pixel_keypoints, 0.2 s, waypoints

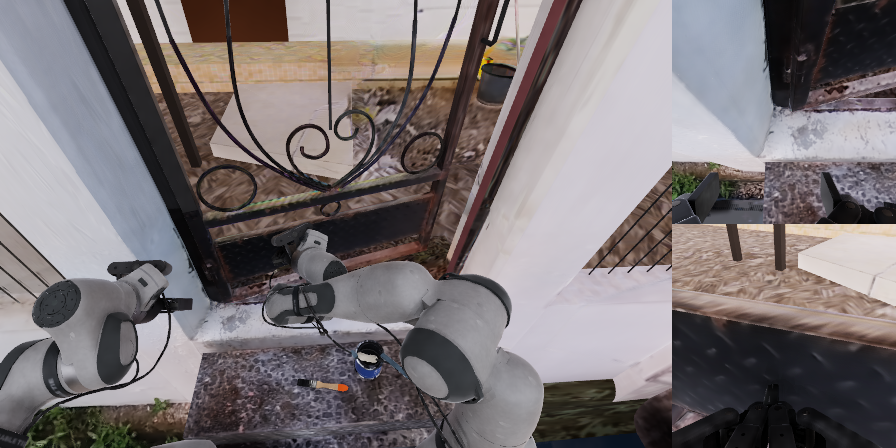R -175 81 1023, -50 -12 86, 82 -40 42, 0. L -427 212 796, -3 26 96, 100 -4 4, 89. Camera 1122, 0 -70 -71

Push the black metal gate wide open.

R459526539444520537449516537
